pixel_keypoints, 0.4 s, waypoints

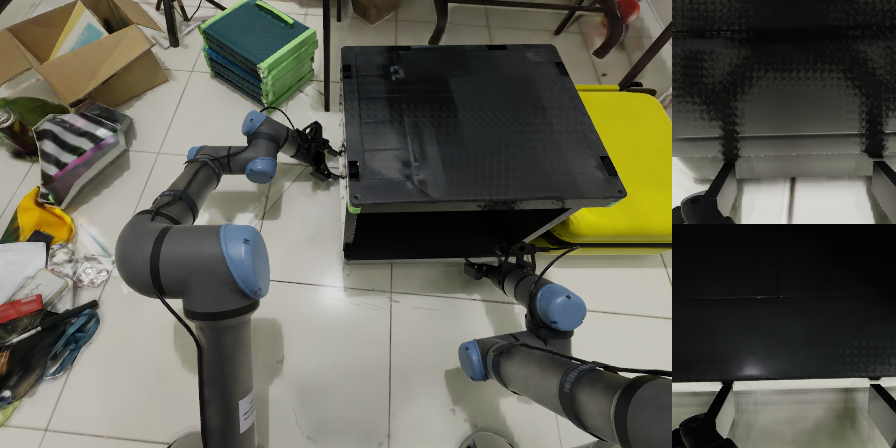R 418 111 875, -2 -16 99, 100 -1 2, 88. L 7 -188 1006, 76 26 59, 1 91 -42, 87. Camera 854, 1 -42 -91

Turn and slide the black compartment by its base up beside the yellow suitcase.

R671584488629562490666561490 L469392497499433499499396495
